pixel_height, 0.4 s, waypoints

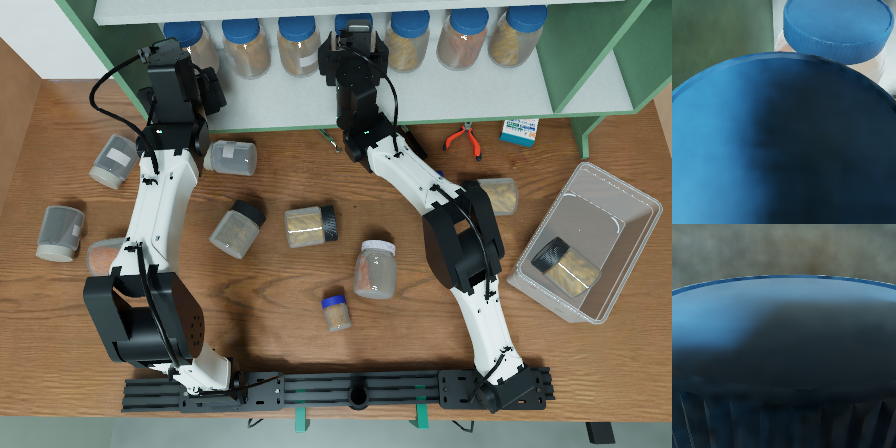R 22 637 619, 3 0 100, 100 -1 -3, 83. L -292 626 502, -33 49 80, 93 1 38, 84. Camera 916, -2 94 35, 100 2 0

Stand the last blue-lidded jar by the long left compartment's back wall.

R353035268499499500485 L187086273499501498484
